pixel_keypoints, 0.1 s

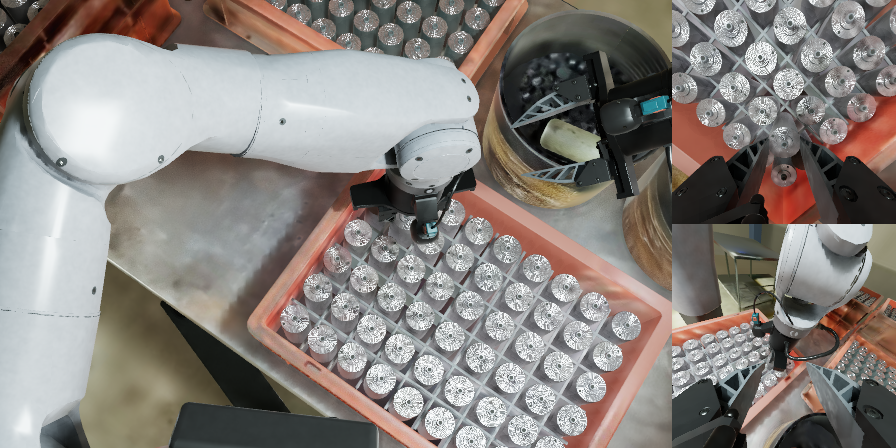R 196 -77 765, -81 20 56, -21 -98 4, 48. L 87 -15 935, 1 34 94, -98 17 -5, 32. Camera 999, 0 -29 -96

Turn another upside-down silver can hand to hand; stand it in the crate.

R811339500697433500684343500 L577427506553488505584480505
